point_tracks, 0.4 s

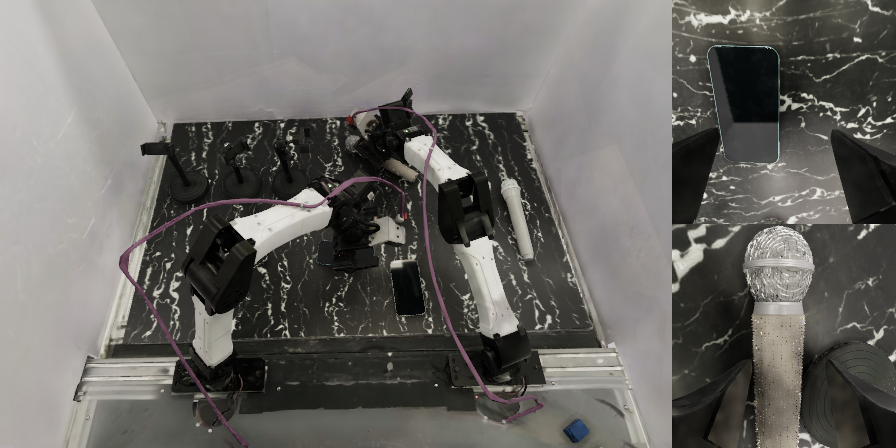R 115 -213 1195, -40 -13 91, 56 -82 13, 61. L 40 68 976, 40 49 78, -7 86 -50, 90. Camera 962, -2 -51 -86
0: (397.2, 149.7, 1.086)
1: (367.7, 162.3, 1.190)
2: (382.9, 140.2, 1.200)
10: (332.5, 228.1, 0.883)
11: (351.5, 273.5, 0.948)
12: (353.9, 232.2, 1.004)

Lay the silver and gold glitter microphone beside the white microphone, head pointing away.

0: (395.6, 151.4, 1.092)
1: (366.0, 164.2, 1.195)
2: (381.5, 142.7, 1.208)
10: (332.5, 228.1, 0.883)
11: (351.5, 273.5, 0.948)
12: (353.9, 232.1, 1.004)
